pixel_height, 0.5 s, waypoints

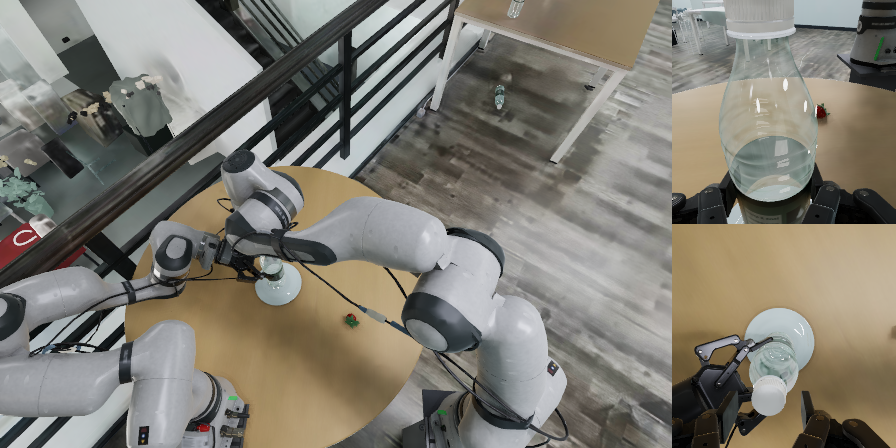R -201 928 502, 0 100 -1, 83 0 -55, 57. L -202 1069 502, 90 41 -13, -15 0 -99, 61. Camera 1194, 0 85 53, 100 1 0

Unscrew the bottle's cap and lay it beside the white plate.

R266248253500500500446 L273268125500500500460
